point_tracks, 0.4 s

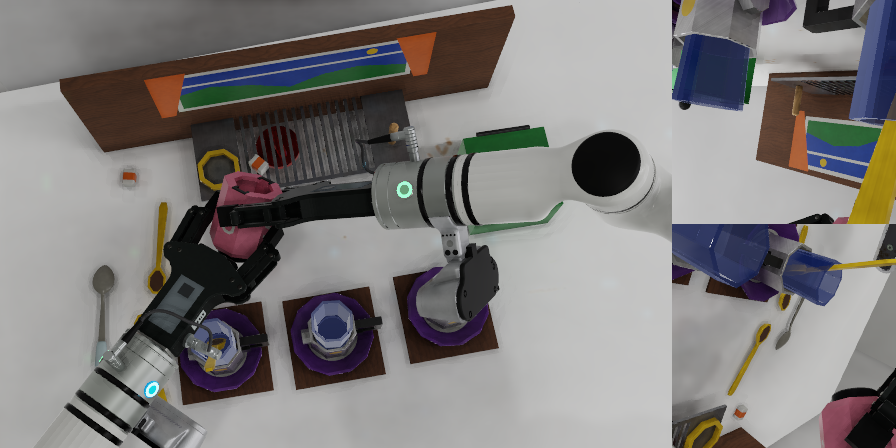R -78 -15 771, -87 6 48, -46 24 -86, 52. L -87 0 781, 53 -78 33, -84 -44 32, 60. Camera 929, 0 -29 -96
0: (366.8, 198.4, 0.713)
1: (271.5, 199.8, 0.802)
2: (228.8, 217.0, 0.740)
10: (165.4, 328.9, 0.741)
11: (208.4, 205.0, 0.794)
12: (277.4, 242.6, 0.768)

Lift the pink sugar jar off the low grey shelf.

0: (368.9, 193.3, 0.714)
1: (262.3, 198.1, 0.786)
2: (244.1, 205.3, 0.760)
10: (164.9, 329.9, 0.743)
11: (207.1, 205.6, 0.795)
12: (277.7, 244.1, 0.769)
